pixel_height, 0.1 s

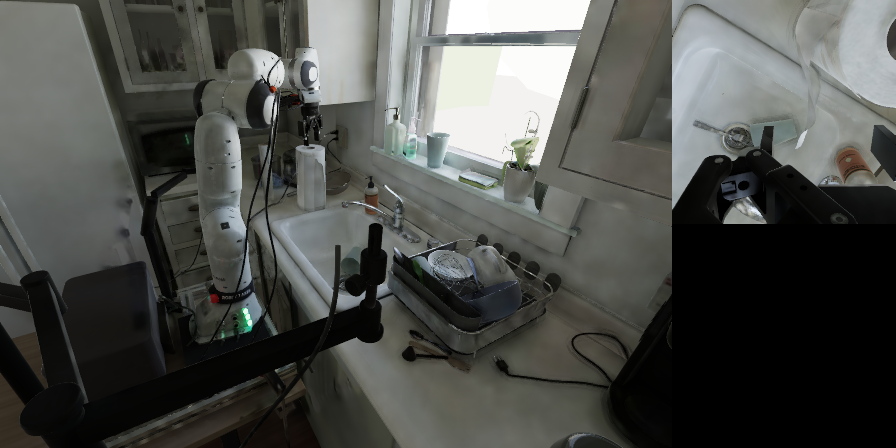R -101 359 1355, 2 100 4, 50 -4 86, 75. Camera 699, 0 48 88, 100 0 0

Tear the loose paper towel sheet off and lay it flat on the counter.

R311150305501499499462
